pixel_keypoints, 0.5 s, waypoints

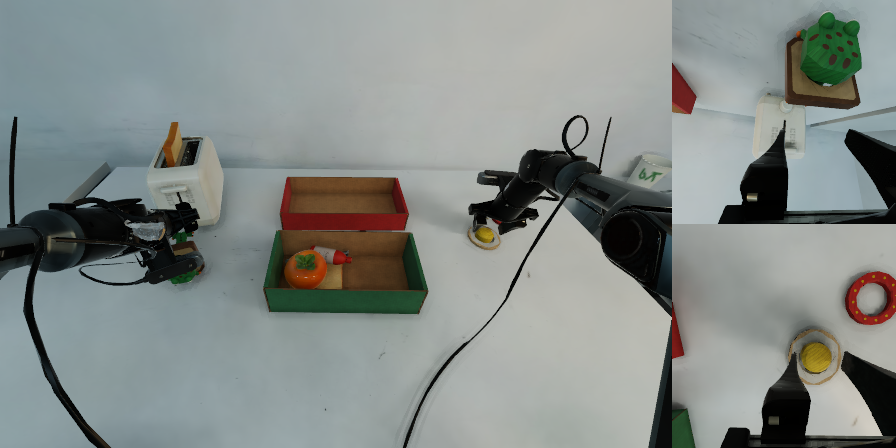R 379 8 702, 1 52 85, 99 9 -6, 57. L -338 6 551, -37 0 93, -88 34 -34, 77. Camera 512, 2 -73 -68

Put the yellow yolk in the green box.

R674468516632508513666512513 L312506500298519498355492501
